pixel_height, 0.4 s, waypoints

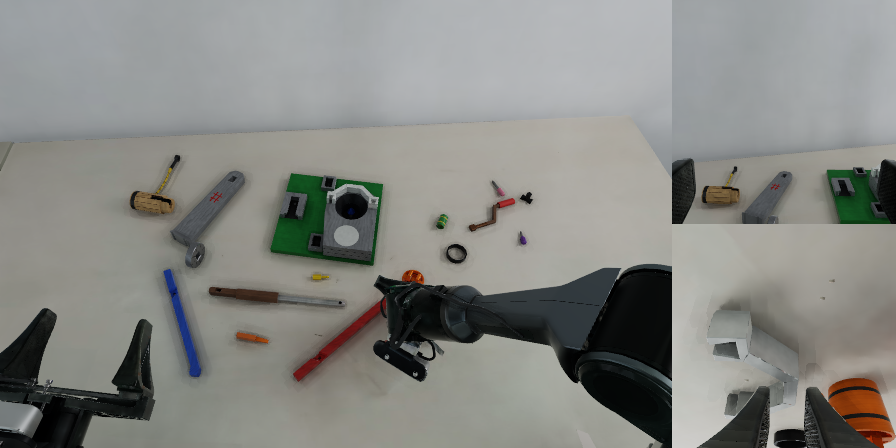R 152 685 302, 28 87 41, -83 1 56, 21. L -253 446 172, 10 -5 99, 99 3 -10, 100. Camera 714, 0 83 56, 100 0 0

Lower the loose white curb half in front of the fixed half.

R430306018500501500499
